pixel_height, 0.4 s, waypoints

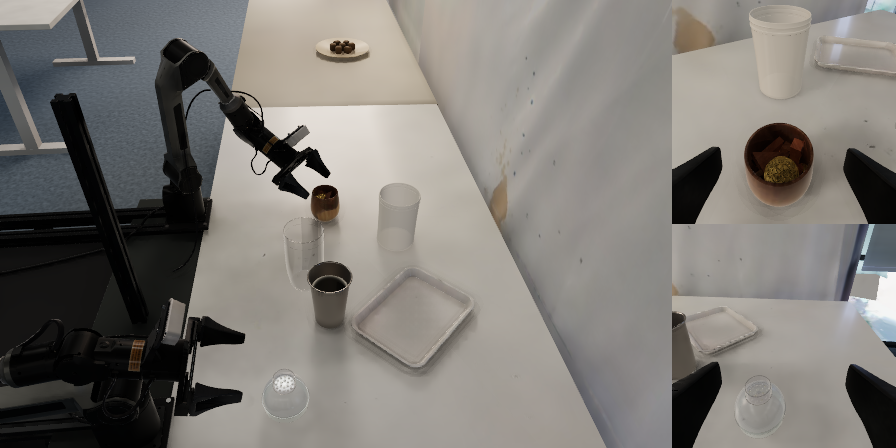R -152 677 481, 97 24 10, 10 -1 -99, 100. L -48 749 1083, 77 48 -42, -48 0 -88, 100. Camera 851, 0 63 77, 100 -1 0

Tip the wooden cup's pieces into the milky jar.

L324199055501498499500
